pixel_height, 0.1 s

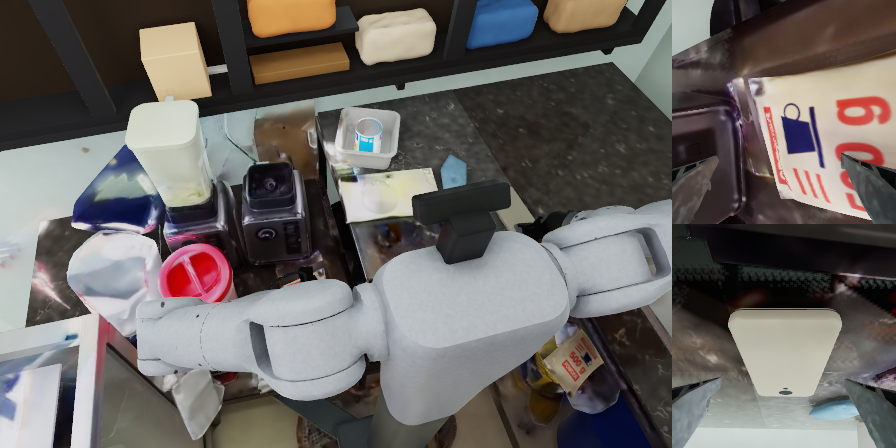R 461 877 630, -20 73 65, -96 0 -29, 81. L -82 1086 563, -8 78 63, 10 63 -77, 82. Camera 1168, 0 81 58, 100 0 0

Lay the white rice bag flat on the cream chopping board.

R533222291500500500501 L306298077497500500501
